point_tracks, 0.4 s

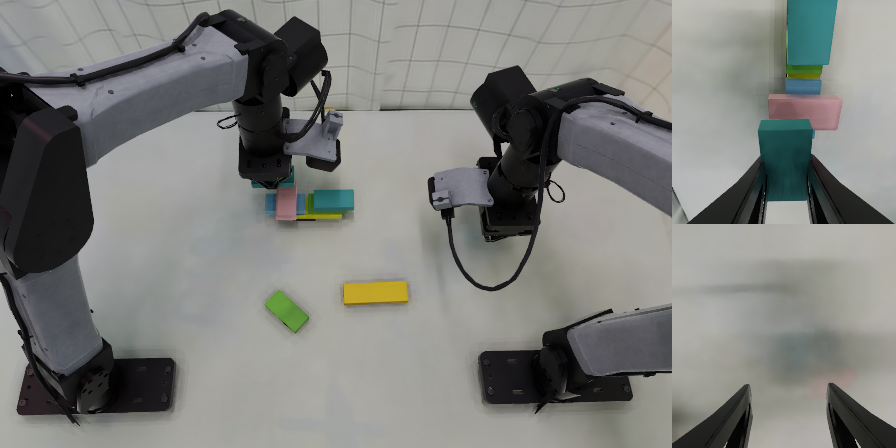R 221 -6 706, -2 43 90, -2 -90 43, 54. L -94 -74 715, -1 42 91, 4 91 -42, 29. Camera 716, 1 -43 -90
0: (517.8, 177.2, 0.598)
1: (492.7, 243.1, 0.691)
2: (484.8, 197.2, 0.722)
10: (261.4, 124.2, 0.606)
11: (271.5, 188.2, 0.704)
12: (271.9, 159.1, 0.725)

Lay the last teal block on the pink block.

0: (522.6, 178.9, 0.596)
1: (496.6, 244.7, 0.689)
2: (488.2, 197.9, 0.721)
10: (264.1, 129.7, 0.613)
11: (274.0, 183.9, 0.718)
12: (274.5, 172.2, 0.726)
